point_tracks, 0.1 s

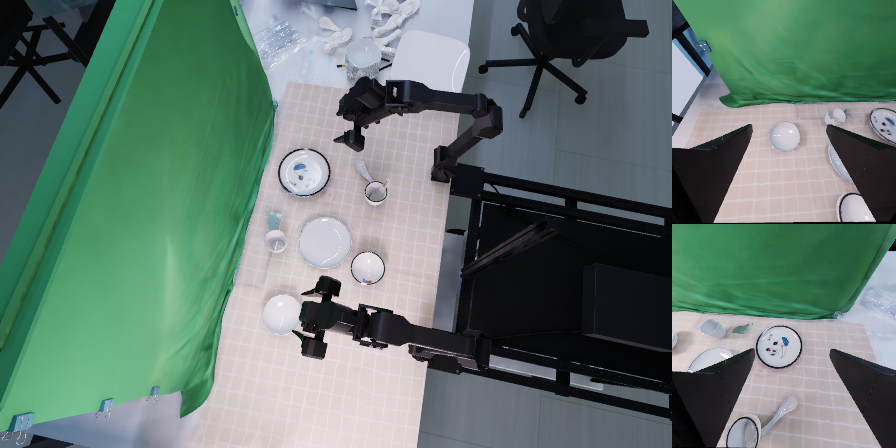R 8 -287 1181, -72 16 67, 9 -94 32, 86. L -86 220 986, -76 1 65, 23 -93 28, 86. Camera 1322, 0 -29 -96
0: (370.4, 112.9, 1.100)
1: (337.1, 142.7, 1.164)
2: (340.2, 111.6, 1.198)
10: (338.1, 320.1, 0.907)
11: (306.4, 292.1, 1.001)
12: (295.6, 334.8, 0.971)

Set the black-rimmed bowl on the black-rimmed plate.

0: (356.4, 139.9, 1.116)
1: (332.9, 175.9, 1.182)
2: (330.9, 146.2, 1.225)
10: (338.1, 320.1, 0.907)
11: (306.4, 292.0, 1.001)
12: (295.6, 334.9, 0.971)
